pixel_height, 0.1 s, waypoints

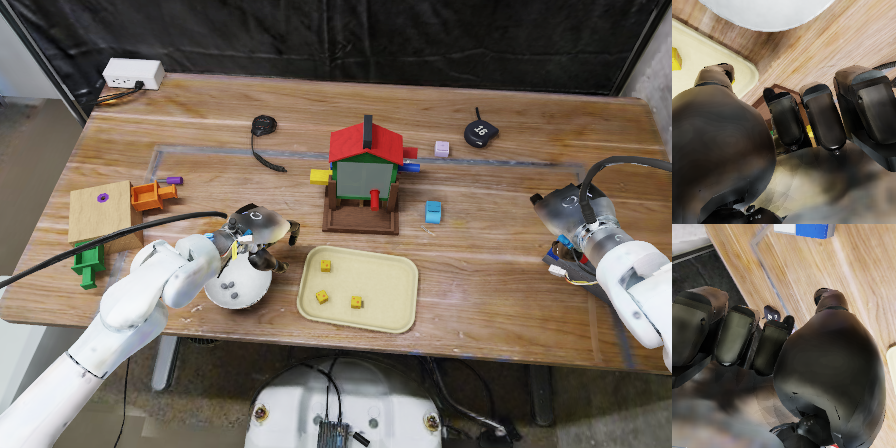R 360 661 386, 23 93 27, 11 26 -96, 36, tips 3 -135 244, 3 -180 244, 13 -139 144, 30 -147 140, 45 -146 122. L -97 815 423, 22 98 5, 17 -9 98, 38, tips -42 135 240, -42 181 239, -17 145 149, 0 151 138, 18 158 128. Camera 900, 0 86 52, 100 0 0

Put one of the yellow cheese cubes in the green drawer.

R555231239500500500501t500499500i500502499l500500500 L302252086499499498502t500500500i500500500l500500500
